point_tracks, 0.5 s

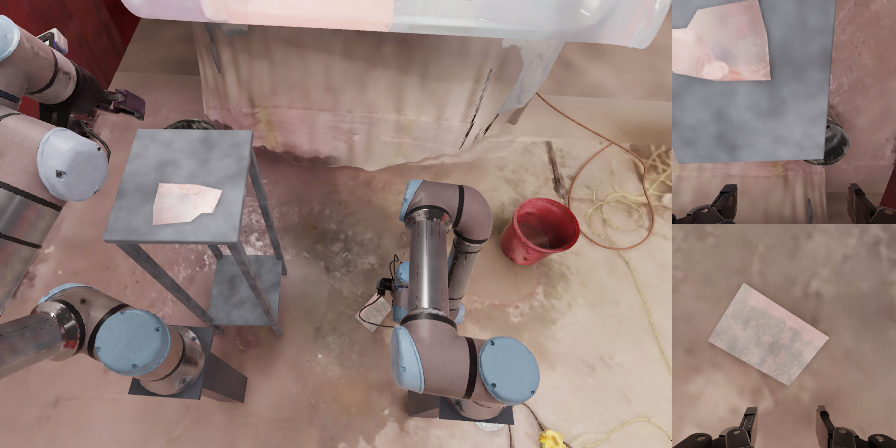R 232 300 1561, -1 47 88, 20 -86 46, 49. L -414 -210 759, 1 1 100, -100 -6 1, 88. Camera 1645, 1 -47 -88
0: (400.0, 290.8, 1.456)
1: (394.3, 309.3, 1.545)
2: (396.7, 292.4, 1.578)
10: (76.1, 91.5, 0.639)
11: (89.7, 111.6, 0.759)
12: (146.0, 114.9, 0.758)

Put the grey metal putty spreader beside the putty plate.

0: (397.2, 297.0, 1.514)
1: (391.8, 314.5, 1.604)
2: (394.2, 298.1, 1.636)
